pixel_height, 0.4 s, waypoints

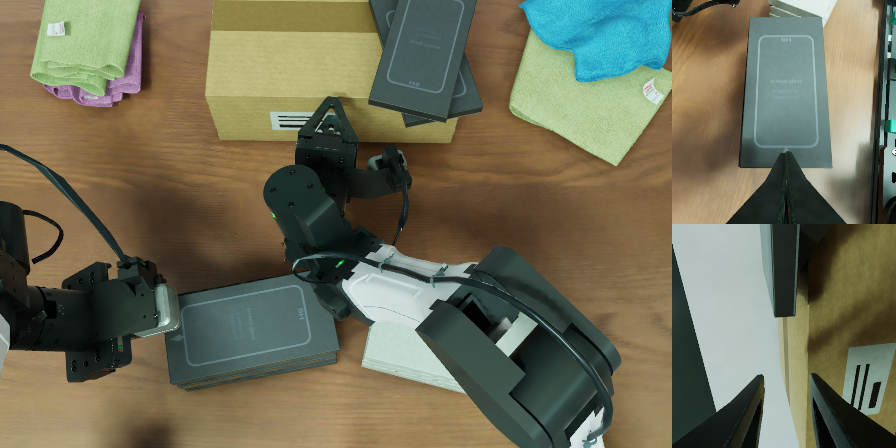R -4 754 415, 12 17 98, -4 99 -17, 30. L -186 729 155, 61 78 11, 18 -1 -98, 0. Camera 904, 0 94 35, 100 0 0

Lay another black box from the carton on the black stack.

R341115147499503497499 L158327175500500500500
